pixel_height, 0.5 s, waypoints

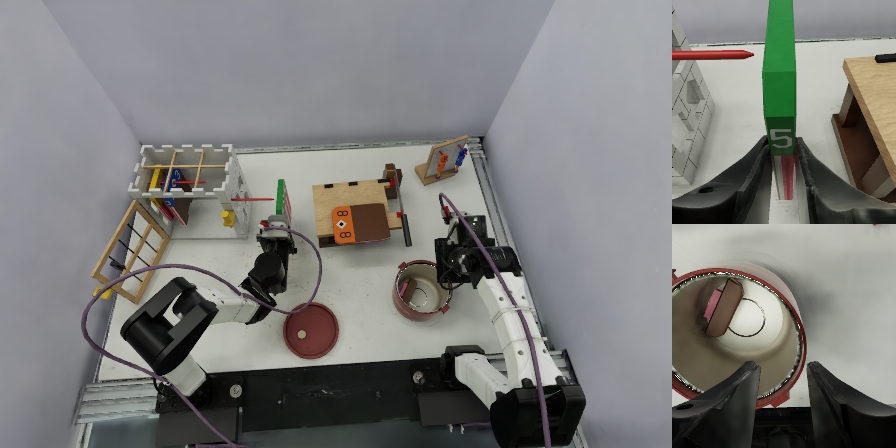R 269 845 334, -1 91 42, 100 0 3, 34. L -147 836 474, -1 0 100, 100 0 1, 14. Camera 995, -1 87 49, 100 1 0

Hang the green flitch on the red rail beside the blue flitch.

R448274149500499500501 L281244145483505508486
